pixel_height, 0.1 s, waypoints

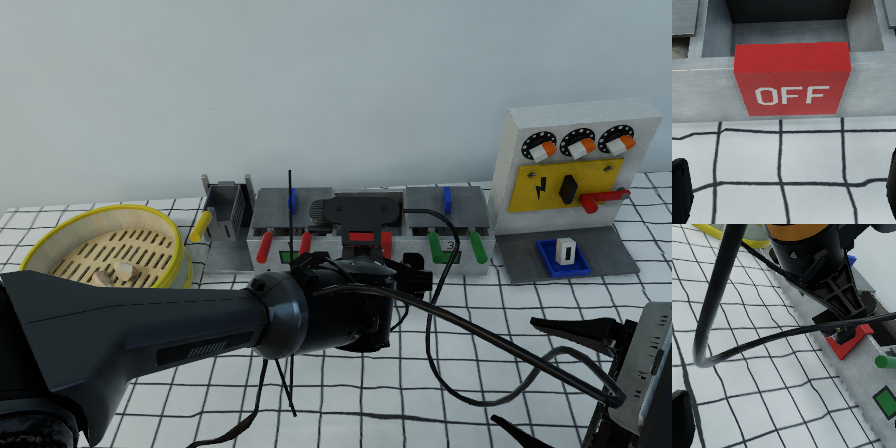R 143 402 213, -71 30 63, 47 -46 75, 85. L 14 467 389, 6 68 73, 100 -1 -8, 81. Camera 564, -4 70 71, 100 5 0

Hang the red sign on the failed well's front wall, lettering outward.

R567335167491540518501 L344283138498508501501
